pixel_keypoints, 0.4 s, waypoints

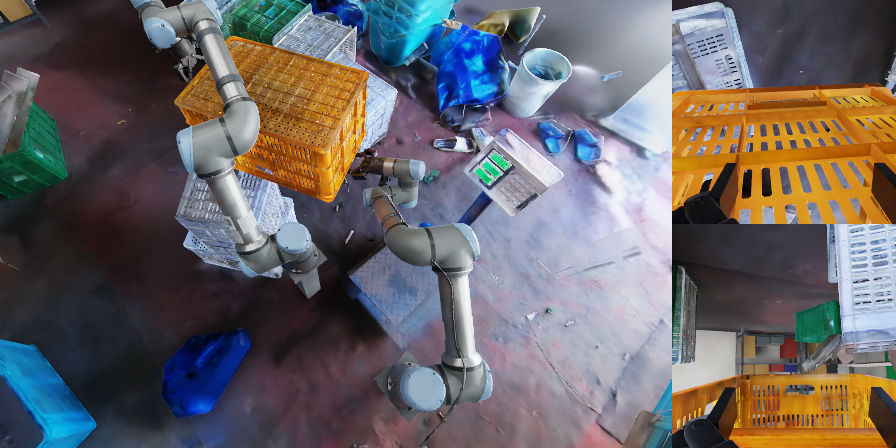R 58 -264 1386, -85 -19 50, -41 83 -38, 88. L -511 -562 1231, 20 37 91, 40 -88 27, 88. Camera 1814, 0 -41 -91

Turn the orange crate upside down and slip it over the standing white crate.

R526416499506398498496426498 L328257483357282483343312486
